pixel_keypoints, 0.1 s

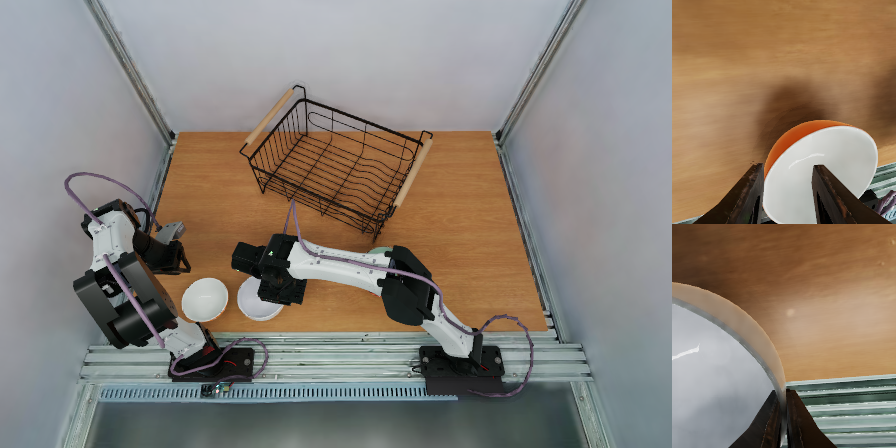R -128 186 903, -9 53 85, 98 18 -1, 4. L -386 114 921, 30 47 83, 95 -15 -26, 28. Camera 962, 0 -50 -86

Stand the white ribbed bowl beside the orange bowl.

R446584511443608512449611512 L313538500356566499338569501
